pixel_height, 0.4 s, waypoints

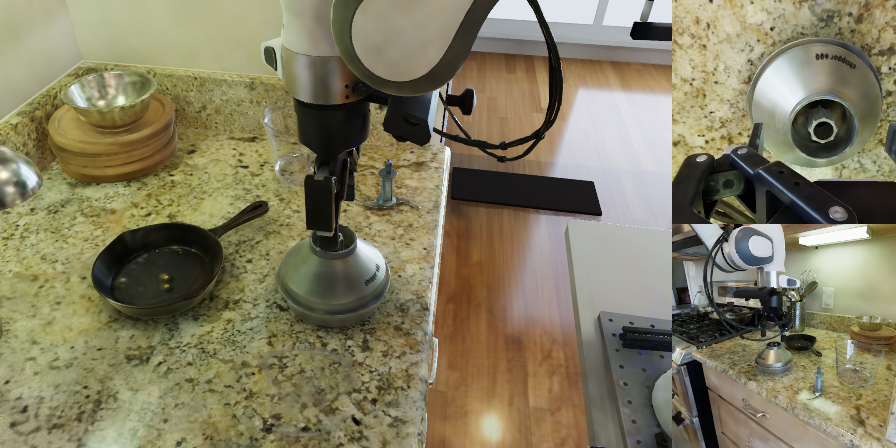R 3 411 533, 4 100 1, -23 2 -97, 87. Camera 517, 0 61 79, 100 0 0

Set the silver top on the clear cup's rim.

R336224106499501505501
